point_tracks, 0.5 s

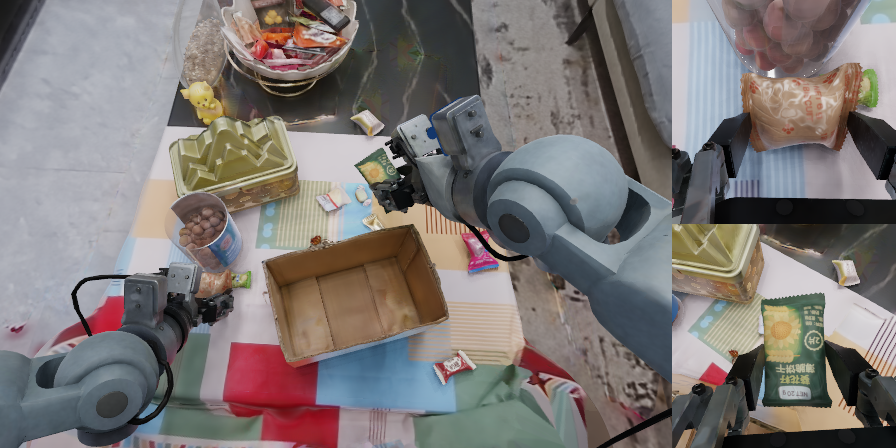R 75 -67 588, -33 -15 93, 83 -51 21, 49. L -222 115 699, 5 -16 99, 100 8 -3, 71. Camera 706, 0 -40 -92
0: (430.7, 183.5, 0.476)
1: (367.4, 190.5, 0.581)
2: (404.5, 167.9, 0.595)
10: (182.0, 314.4, 0.580)
11: (236.3, 290.8, 0.697)
12: (186.3, 286.2, 0.700)

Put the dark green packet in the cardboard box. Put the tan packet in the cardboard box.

0: (443.0, 226.6, 0.403)
1: (377.8, 261.1, 0.505)
2: (400.8, 218.0, 0.525)
10: (182.2, 314.4, 0.581)
11: (236.0, 290.7, 0.697)
12: (187.0, 286.2, 0.700)
